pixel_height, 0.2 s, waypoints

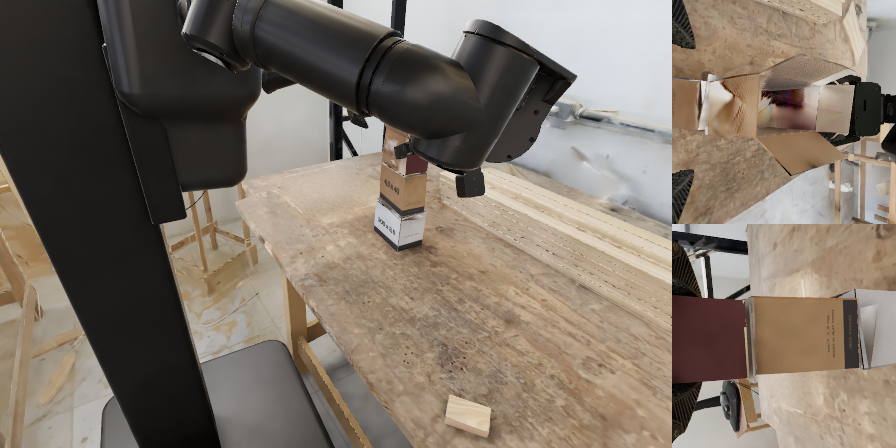R 175 329 878, -36 51 78, -92 -5 -40, 63. L 130 310 984, 29 53 -80, -92 -6 -38, 94. Camera 576, 0 51 86, 100 0 0

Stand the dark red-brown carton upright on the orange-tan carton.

R408156244499500500494 L386133265500500500501
